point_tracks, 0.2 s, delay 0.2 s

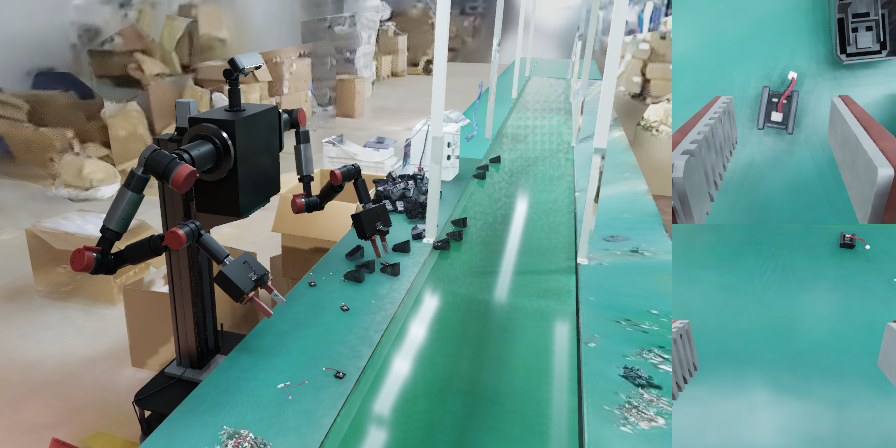R -160 213 1570, 74 67 -6, -35 29 -89, 70. L 159 96 2076, 32 95 5, -67 26 -70, 37. Camera 849, 0 -94 -34
0: (240.6, 274.8, 1.578)
1: (281.6, 299.3, 1.610)
2: (266.4, 313.7, 1.530)
10: (371.3, 219.0, 2.070)
11: (377.3, 254.6, 2.056)
12: (387.4, 249.8, 2.096)

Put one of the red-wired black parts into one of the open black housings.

0: (240.6, 274.7, 1.578)
1: (281.6, 299.3, 1.610)
2: (266.4, 313.6, 1.530)
10: (373.7, 224.9, 2.085)
11: (377.5, 260.5, 2.068)
12: (389.3, 256.4, 2.101)
